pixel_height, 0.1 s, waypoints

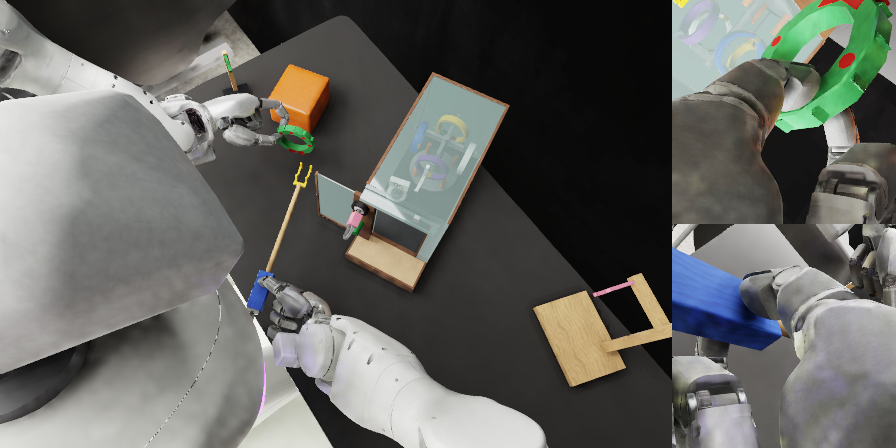R -131 840 228, -87 3 49, -5 -100 -3, 13, tips -45 -82 191, -43 -102 191, -23 -75 100, -5 -78 94, 15 -85 83. L -108 829 534, 76 64 -16, 20 0 98, 11, tips -38 87 191, -38 106 191, -17 76 102, 2 79 96, 21 80 84. Camera 948, 0 93 37, 100 0 0

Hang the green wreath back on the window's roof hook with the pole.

R263282108500500500487t500500500i500501500r500500500 L298144129502506502489m500500500
